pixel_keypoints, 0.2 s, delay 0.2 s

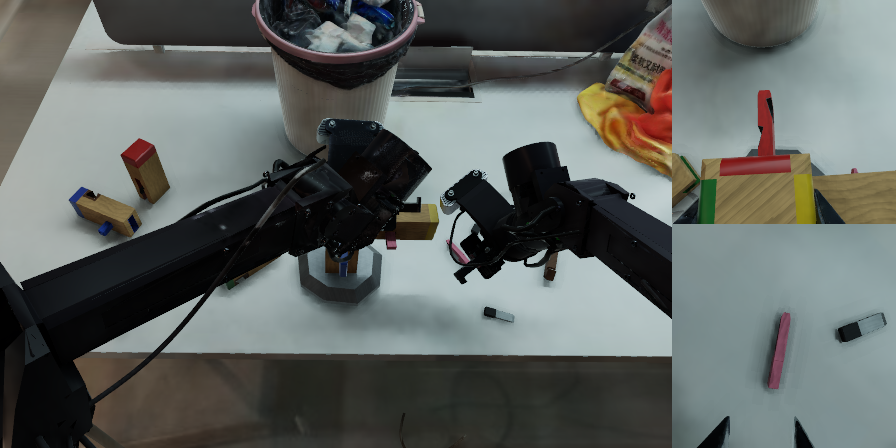R 212 38 757, -17 22 96, 80 -54 26, 29. L 11 -32 676, -2 -17 99, 100 1 2, 48. Camera 716, 2 -58 -81

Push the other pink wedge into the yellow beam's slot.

R684498517634549509657528509 L512484500529465500487464500
